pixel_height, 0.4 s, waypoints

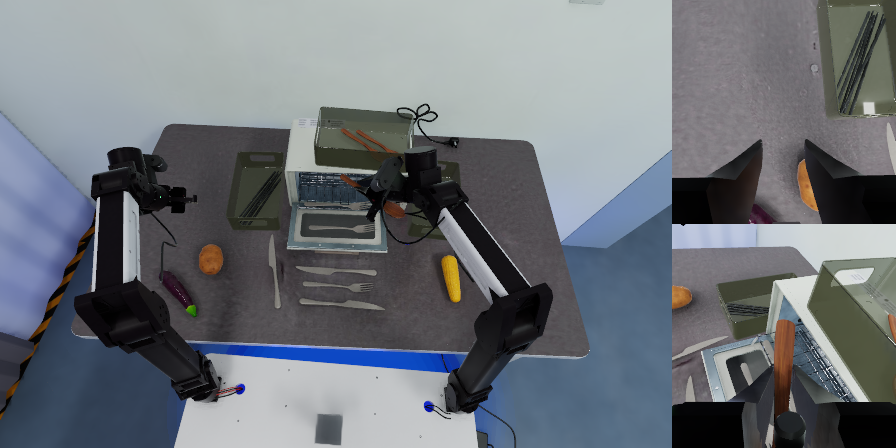R 72 677 520, -72 52 46, 46 -14 88, 14. L -391 735 503, 2 88 47, 100 0 -4, 34. Camera 939, 2 85 52, 100 -2 0

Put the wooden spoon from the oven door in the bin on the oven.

R379145354521540524486 L174203205500500500501
